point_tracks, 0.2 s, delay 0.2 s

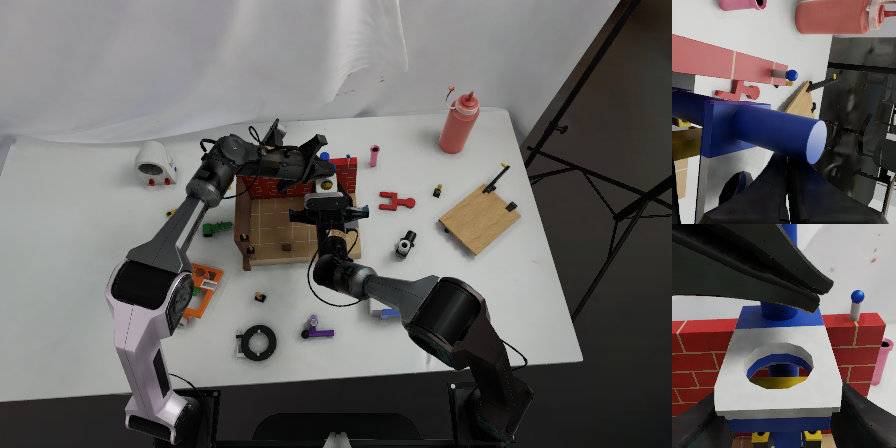R -20 -76 898, -8 -76 64, 100 -5 6, 49. L -16 -113 844, 78 1 63, 54 -51 -67, 0. Camera 940, -1 -42 -91
0: (330.7, 231.9, 0.821)
1: (311.2, 190.1, 0.896)
2: (342.5, 188.6, 0.900)
10: (277.4, 163.1, 0.768)
11: (330.6, 166.1, 0.837)
12: (325.4, 171.9, 0.850)

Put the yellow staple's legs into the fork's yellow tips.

0: (330.5, 232.0, 0.825)
1: (321.0, 189.5, 0.900)
2: (332.6, 188.8, 0.901)
10: (277.4, 163.2, 0.768)
11: (330.6, 166.1, 0.837)
12: (325.4, 171.9, 0.850)
